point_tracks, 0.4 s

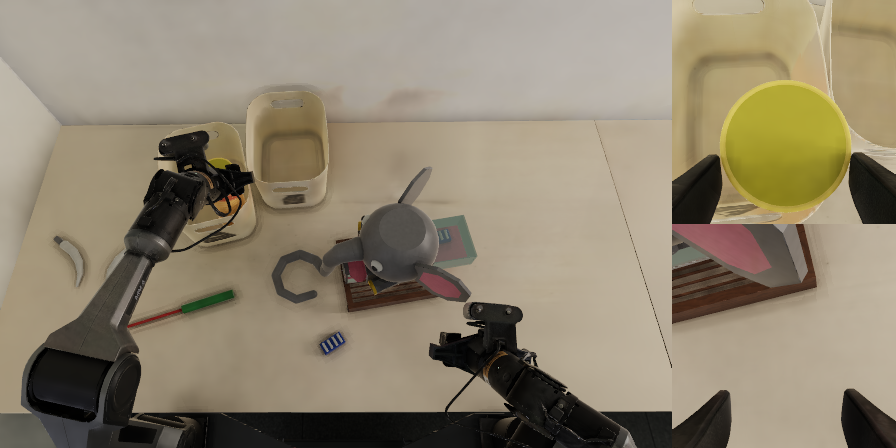R 219 201 753, -13 -6 99, 99 9 13, 57. L -224 -79 807, -4 -17 98, 98 -19 1, 68. Camera 915, -1 -42 -91
0: (495.8, 366.4, 0.634)
1: (440.6, 338.5, 0.748)
2: (482.8, 341.1, 0.758)
10: (198.6, 187.4, 0.689)
11: (239.1, 177.1, 0.808)
12: (192.7, 186.0, 0.807)

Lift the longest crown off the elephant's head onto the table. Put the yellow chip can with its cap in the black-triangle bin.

0: (495.8, 366.4, 0.634)
1: (440.9, 338.5, 0.748)
2: (482.5, 341.1, 0.758)
10: (203.3, 191.0, 0.703)
11: (234.9, 185.6, 0.823)
12: (201.1, 191.6, 0.820)
